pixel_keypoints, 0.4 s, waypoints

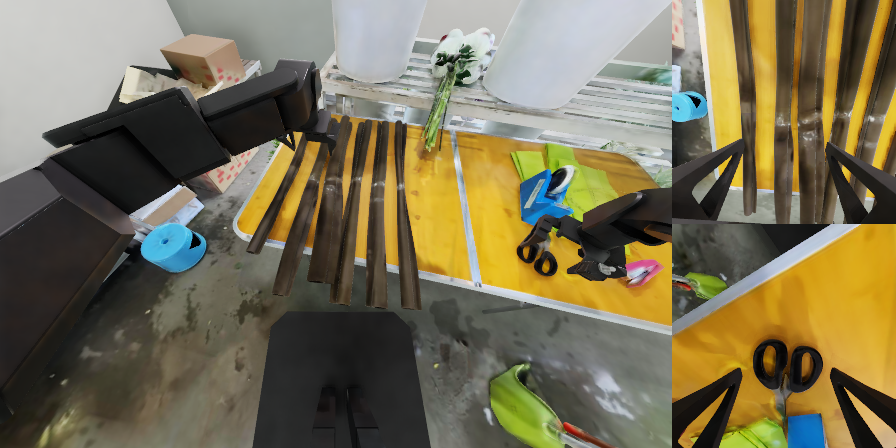R 505 76 447, -6 55 83, -77 -56 31, 99. L -63 -201 501, 3 35 94, 98 15 -9, 99. Base. Camera 456, 0 -50 -86

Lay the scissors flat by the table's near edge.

R775511508740576502685529506 L468325500498392500455384500 B500500500
